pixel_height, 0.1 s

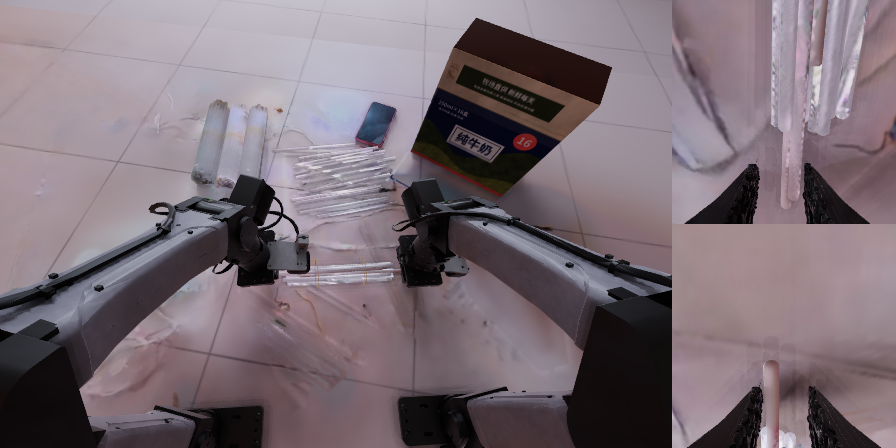R 173 573 151, 0 100 -4, 7 -4 -100, 28. L -123 560 153, 12 99 2, 7 1 -100, 28. Camera 590, 2 91 42, 100 -3 0

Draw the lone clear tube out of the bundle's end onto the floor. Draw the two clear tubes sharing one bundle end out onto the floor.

R407270015503500500499 L271273015498501500499
